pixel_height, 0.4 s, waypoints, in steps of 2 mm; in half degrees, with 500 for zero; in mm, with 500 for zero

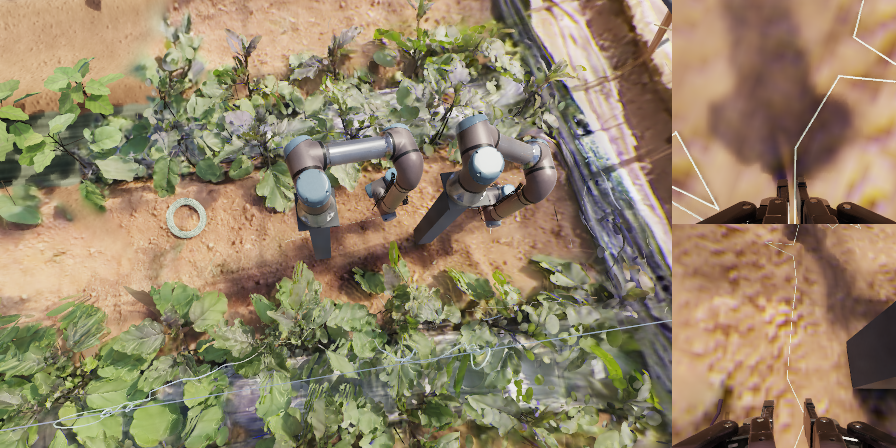R 399 1848 729, 38 92 -5, 13 -11 -99, 27. L 905 2006 750, -2 99 11, -45 -10 89, 9. Camera 2102, 0 95 30, 100 0 0

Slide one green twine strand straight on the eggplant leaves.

R406200127501500500501 L483205048500500500501
